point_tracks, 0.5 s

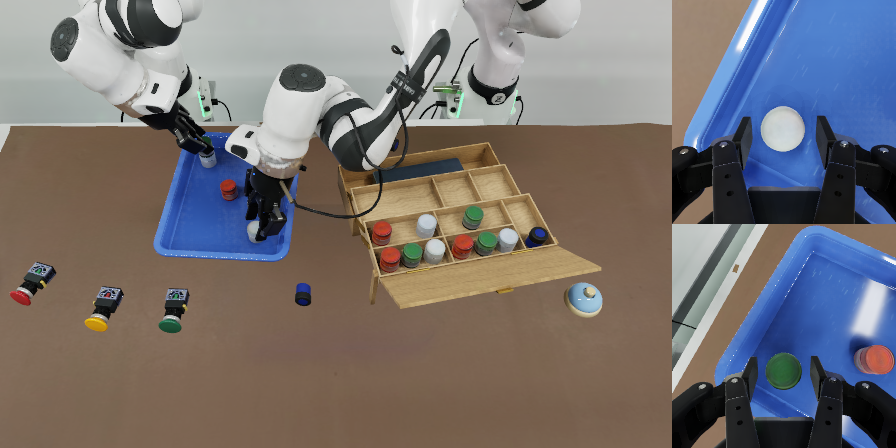R -282 -176 1107, 44 33 84, 43 74 -52, 52. L -156 4 1021, -31 67 68, -43 -74 53, 53. Camera 873, 1 -58 -81
0: (163.2, 112.4, 1.006)
1: (198.5, 130.0, 1.126)
2: (208.7, 152.5, 1.088)
10: (270.4, 182.2, 0.940)
11: (250.1, 212.8, 1.040)
12: (263.0, 240.2, 1.002)

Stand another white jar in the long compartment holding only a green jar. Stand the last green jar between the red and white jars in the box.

0: (162.9, 110.5, 1.005)
1: (198.3, 128.8, 1.124)
2: (208.5, 151.1, 1.086)
10: (270.1, 182.5, 0.938)
11: (249.7, 213.1, 1.039)
12: (262.6, 240.6, 1.000)
